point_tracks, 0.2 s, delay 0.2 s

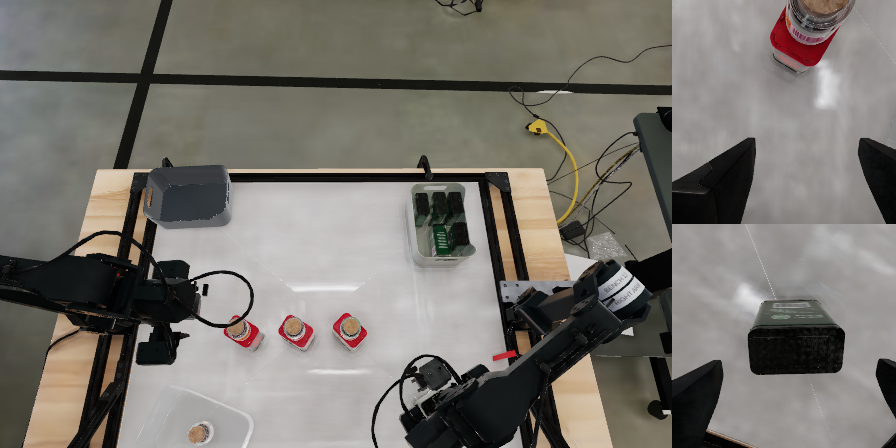R 199 343 751, -1 39 92, 87 -45 20, 79. L -287 181 757, 21 41 89, 0 91 -42, 53. Camera 931, 2 -40 -92
0: (459.8, 408.0, 0.640)
1: (419.3, 420.2, 0.741)
2: (462.4, 391.6, 0.761)
10: (145.4, 304.6, 0.650)
11: (182.4, 338.9, 0.741)
12: (188.4, 300.1, 0.772)

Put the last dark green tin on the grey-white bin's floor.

0: (457.6, 407.5, 0.647)
1: (418.0, 419.8, 0.748)
2: (460.7, 391.3, 0.768)
10: (145.6, 304.7, 0.650)
11: (182.5, 339.2, 0.741)
12: (188.5, 299.9, 0.772)
